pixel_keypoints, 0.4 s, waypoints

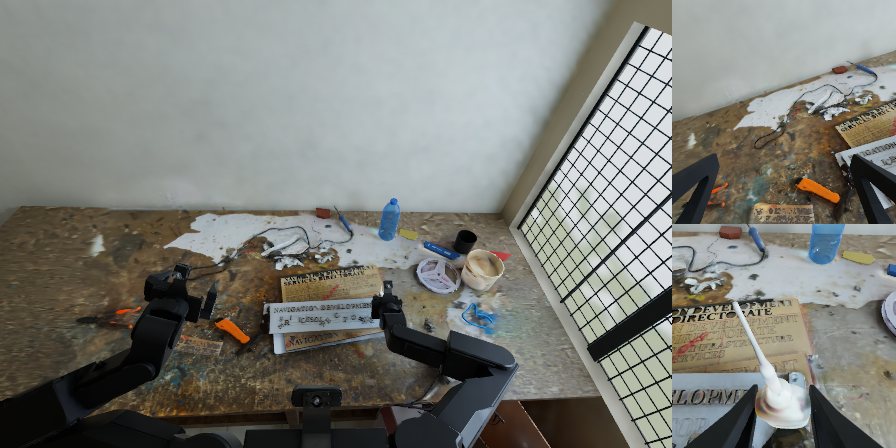R 162 263 1138, -8 -24 97, 100 -2 8, 38. L -341 135 748, -3 -42 91, 94 30 17, 99. Camera 1095, 4 -70 -71

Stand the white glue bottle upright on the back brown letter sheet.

R515609544504587540517587540 L334637500381595500331575500
